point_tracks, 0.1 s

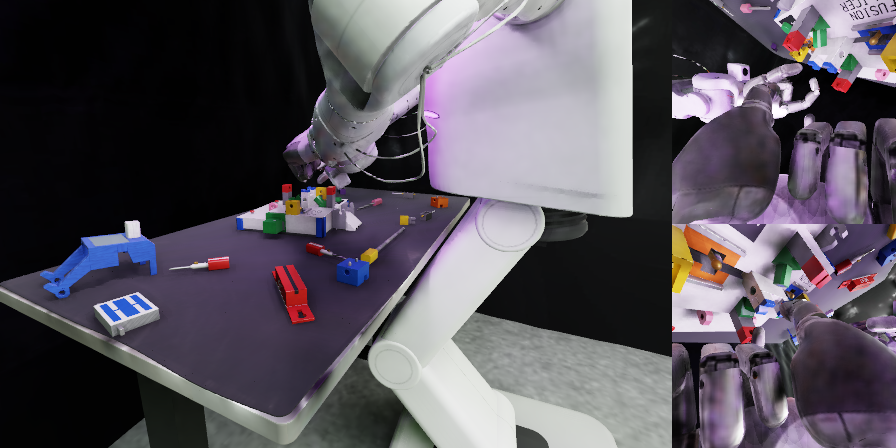R -63 -118 925, -19 95 -23, 94 11 -31, 31, tips -40 -75 199, -36 -112 198, -18 -75 99, 1 -78 90, 19 -87 80. L -46 -140 815, 9 36 93, -96 -20 17, 49, tips -49 68 199, -47 127 200, -17 75 101, 3 76 93, 21 82 84. Camera 243, 0 -97 -26
0: (321.4, 139.8, 0.953)
1: (304.0, 179.3, 0.933)
2: (321.5, 180.5, 0.917)
3: (-0.040, -0.075, 0.199)
4: (-0.036, -0.112, 0.198)
5: (-0.018, -0.075, 0.099)
6: (0.001, -0.078, 0.090)
7: (0.019, -0.087, 0.080)
10: (307.8, 134.0, 0.704)
11: (302.5, 162.3, 0.821)
12: (330.4, 167.2, 0.809)
13: (-0.049, 0.068, 0.199)
14: (-0.047, 0.127, 0.200)
15: (-0.017, 0.075, 0.101)
16: (0.003, 0.076, 0.093)
17: (0.021, 0.082, 0.084)

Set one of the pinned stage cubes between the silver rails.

0: (321.4, 139.8, 0.953)
1: (303.6, 179.3, 0.933)
2: (322.0, 180.6, 0.916)
3: (-0.039, -0.075, 0.199)
10: (317.7, 136.1, 0.716)
11: (313.3, 164.1, 0.834)
12: (341.1, 169.8, 0.817)
13: (-0.048, 0.069, 0.199)
14: (-0.047, 0.126, 0.200)
